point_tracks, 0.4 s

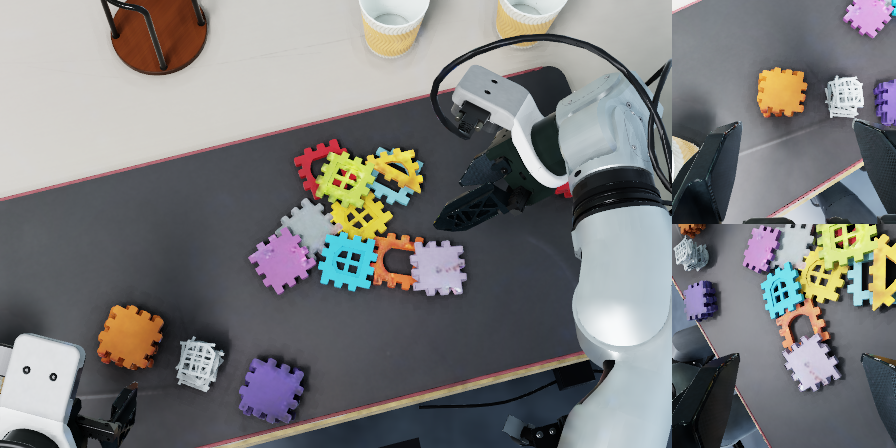R 109 -22 878, -66 39 65, 41 -54 74, 69. L -203 130 804, 17 -38 91, 97 23 -9, 67. Camera 929, 0 -32 -95
0: (566.1, 140.3, 0.800)
1: (441.7, 226.3, 0.845)
2: (472.9, 174.1, 0.911)
10: (21.5, 470.6, 0.695)
11: (139.8, 394.5, 0.800)
12: (39.8, 368.7, 0.808)

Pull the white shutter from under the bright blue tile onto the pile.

0: (565.7, 140.2, 0.800)
1: (441.3, 226.8, 0.845)
2: (472.7, 174.0, 0.911)
10: (15.0, 468.2, 0.693)
11: (133.7, 389.5, 0.798)
12: (31.0, 364.9, 0.805)
